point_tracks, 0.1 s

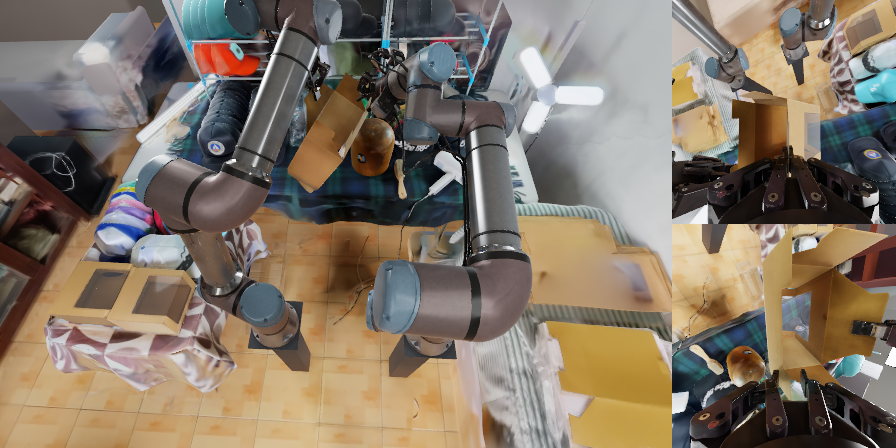R 87 -351 933, -39 -8 92, -73 -58 -37, 37. L -57 -356 893, 23 58 78, -89 -20 41, 3. Camera 1073, -3 -53 -85
0: (388.7, 89.8, 0.823)
1: (372.9, 109.2, 0.943)
2: (359.2, 95.0, 0.923)
10: (301.5, 51.4, 0.799)
11: (311.6, 94.6, 0.897)
12: (318.7, 94.9, 0.888)

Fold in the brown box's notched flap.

0: (379.0, 85.6, 0.825)
1: (364.4, 105.4, 0.945)
2: (350.7, 91.3, 0.925)
10: (301.5, 51.4, 0.799)
11: (312.1, 94.6, 0.897)
12: (318.4, 94.8, 0.889)
